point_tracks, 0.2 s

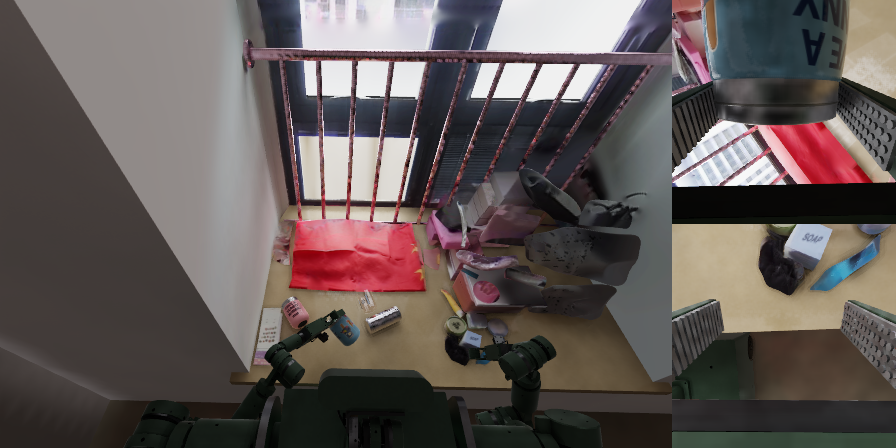R 499 446 1051, 2 44 90, 100 5 -4, 85. L 0 366 1217, 55 -6 84, -61 66 44, 79. Camera 1304, 0 -67 -74
0: (500.4, 354.2, 0.944)
1: (468.3, 355.6, 1.053)
2: (500.1, 357.6, 1.049)
10: (317.8, 328.3, 1.117)
11: (328.5, 324.4, 1.239)
12: (343.9, 311.1, 1.195)

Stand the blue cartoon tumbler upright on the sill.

10: (322.7, 337.7, 1.090)
11: (336.6, 325.4, 1.203)
12: (347.0, 321.1, 1.170)
